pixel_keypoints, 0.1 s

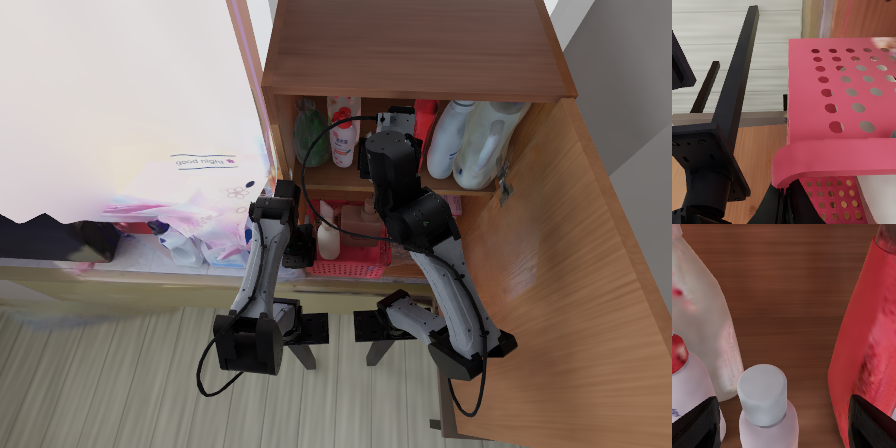R 99 -164 689, 6 -70 71, 100 5 -4, 64. L -60 86 888, 32 45 84, 6 -89 45, 3. Camera 972, -1 -46 -89

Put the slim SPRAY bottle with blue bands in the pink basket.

R553428501529371500570373500 L455522500476547498475556502
